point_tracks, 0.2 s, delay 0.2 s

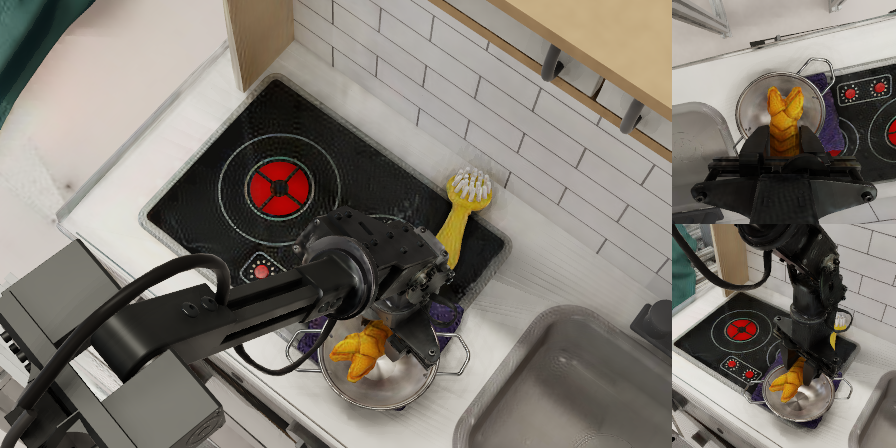R 39 80 832, 0 37 93, -63 -72 29, 27. Camera 878, 0 -37 -93
0: (394.5, 277.6, 0.721)
1: (407.2, 351.1, 0.826)
2: (367.5, 305.0, 0.839)

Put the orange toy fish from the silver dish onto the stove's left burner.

0: (390.7, 268.7, 0.715)
1: (398.3, 326.2, 0.825)
2: (380.9, 307.2, 0.830)
